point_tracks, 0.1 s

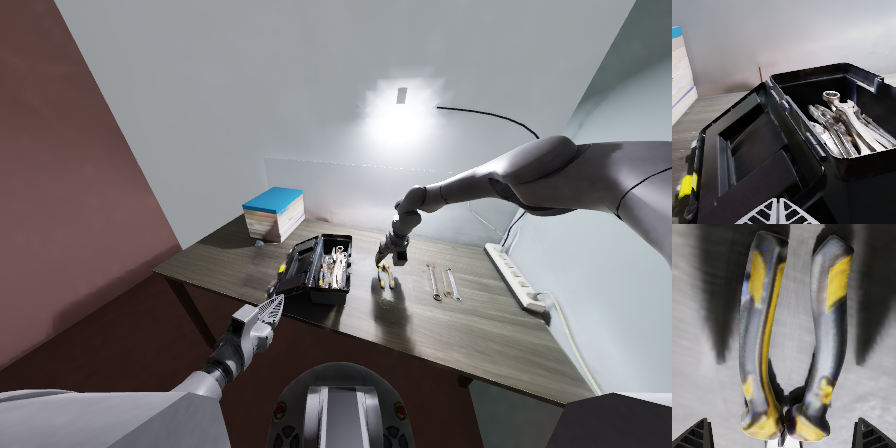R 231 180 863, 0 64 77, -100 0 0, 79. L -180 244 609, 25 -23 94, 94 27 -18, 0. Base. Camera 652, 1 -86 -51
0: (392.4, 249.3, 0.771)
1: (397.1, 263.2, 0.863)
2: (375.5, 263.2, 0.863)
10: (256.5, 327.2, 0.496)
11: (283.3, 300.5, 0.607)
12: (277.8, 298.4, 0.611)
base: (0.000, 0.000, 0.000)

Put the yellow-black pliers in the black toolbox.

0: (392.0, 252.2, 0.779)
1: (397.3, 265.9, 0.870)
2: (375.5, 265.6, 0.872)
10: (256.5, 327.1, 0.496)
11: (283.3, 300.5, 0.607)
12: (277.8, 298.4, 0.611)
